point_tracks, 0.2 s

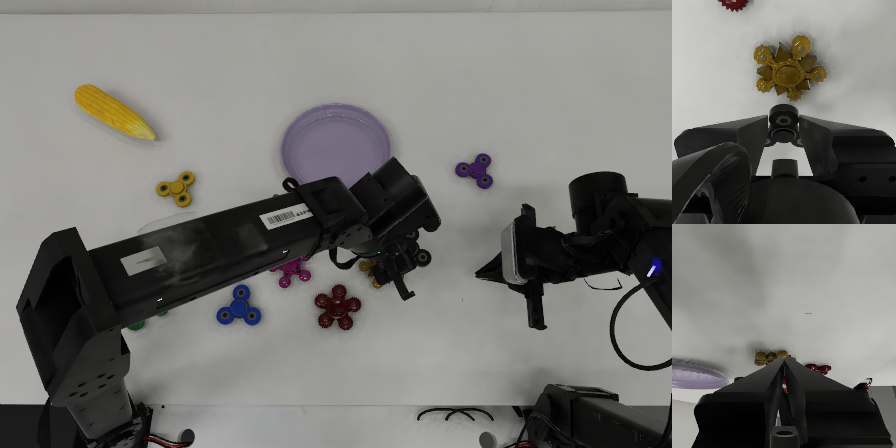R 217 74 663, -61 26 75, -11 91 -40, 0. L 89 44 679, 40 24 88, -38 -84 40, 27. Camera 700, -1 -41 -91
0: (564.1, 258.0, 0.573)
1: (483.5, 268.1, 0.667)
2: (483.8, 281.1, 0.659)
10: (367.7, 235.9, 0.573)
11: (388.2, 239.7, 0.689)
12: (401.5, 266.4, 0.670)

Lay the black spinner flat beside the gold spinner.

10: (393.3, 285.7, 0.549)
11: (411.8, 282.6, 0.663)
12: (422.5, 301.4, 0.651)
